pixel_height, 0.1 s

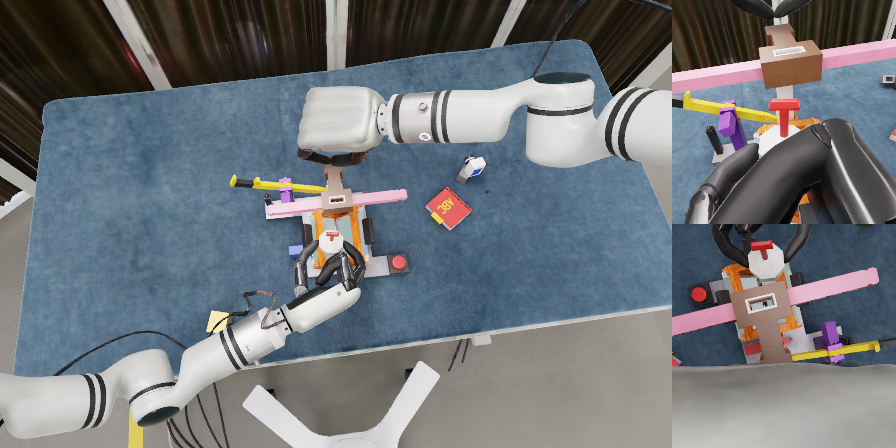R -9 552 307, -10 97 -24, -99 -7 13, 0, tips -13 101 97, -33 106 129, -30 86 77, -42 86 60, -61 81 54. L -8 617 203, 1 36 93, 100 7 -4, 35, tips 11 91 115, 33 121 142, 31 83 84, 45 84 67, 61 81 58. Camera 760, 0 93 36, 100 0 0

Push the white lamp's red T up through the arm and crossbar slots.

R330163208i500500500r500500500 L335242134498493498465t500500500i500500500
